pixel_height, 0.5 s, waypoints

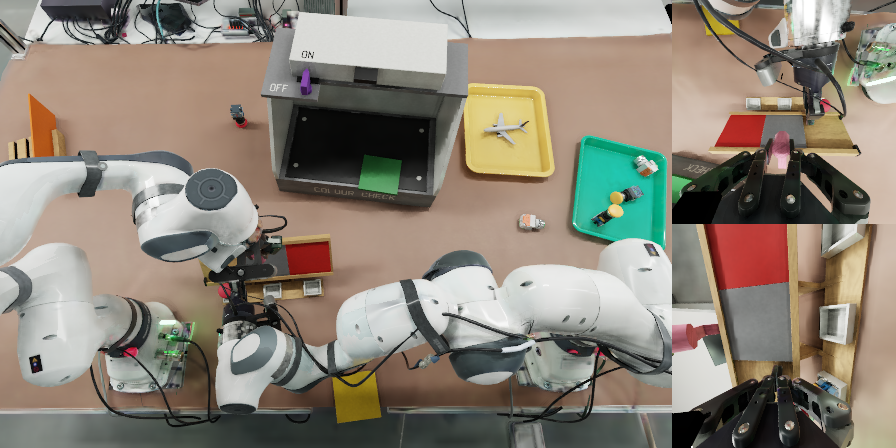R -265 955 214, -21 47 86, 2 88 -48, 0. L -192 833 235, 0 100 0, -100 0 -9, 26. Camera 1042, -1 94 35, 100 1 0

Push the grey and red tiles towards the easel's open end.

R251273088500500499500 L258256197500500500474
